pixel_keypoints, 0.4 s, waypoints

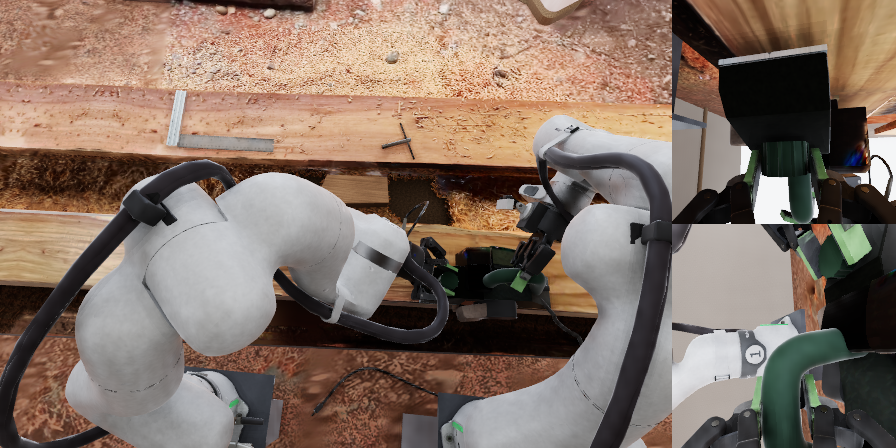R 371 121 990, -50 86 4, 4 -2 100, 32. L 248 125 1049, 78 39 49, 23 -91 35, 42. Camera 1112, 1 -35 -94

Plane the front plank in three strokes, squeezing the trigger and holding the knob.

R716506479686583495683581463 L575556519613577510612591524
